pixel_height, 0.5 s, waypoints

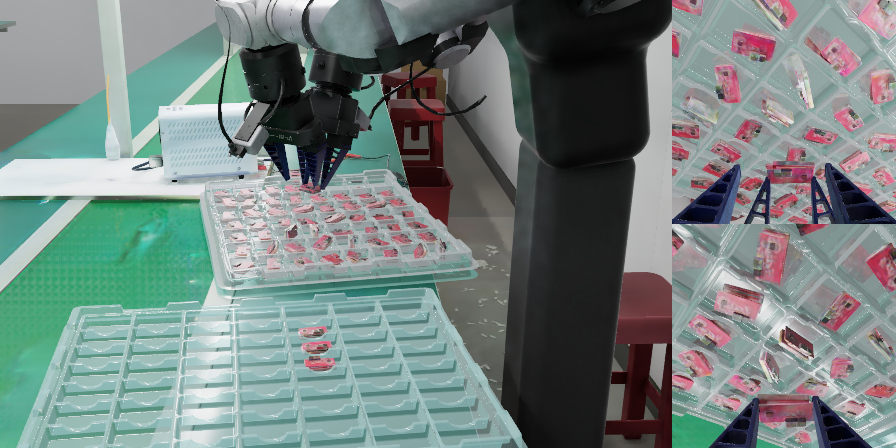R -35 373 1336, -17 97 -20, 79 2 -61, 35. L -59 355 1296, 15 97 20, -79 0 61, 57. Camera 464, 0 32 95, 100 0 0

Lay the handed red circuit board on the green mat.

R314182090500502500493 L298178111500500500501
